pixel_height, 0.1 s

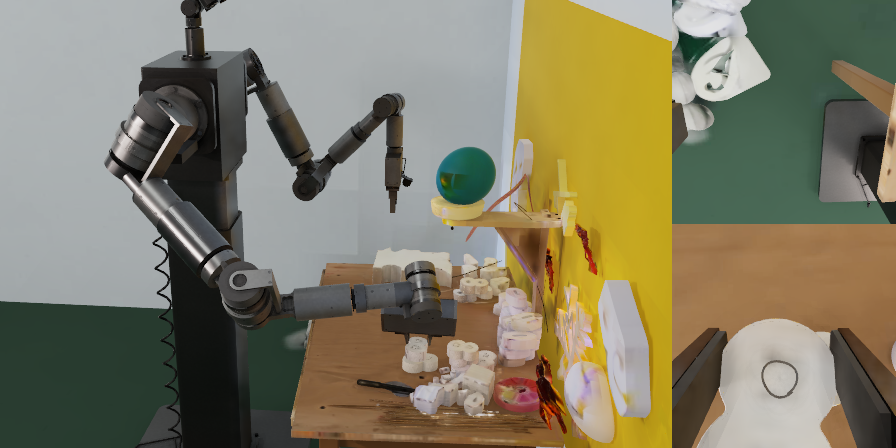R 178 828 1542, 8 79 61, 99 1 -14, 38. L 170 755 2242, 1 100 -4, -12 -4 -99, 80. Camera 896, 0 34 94, 100 0 0

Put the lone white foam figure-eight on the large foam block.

R412322076500503499494 L394204141
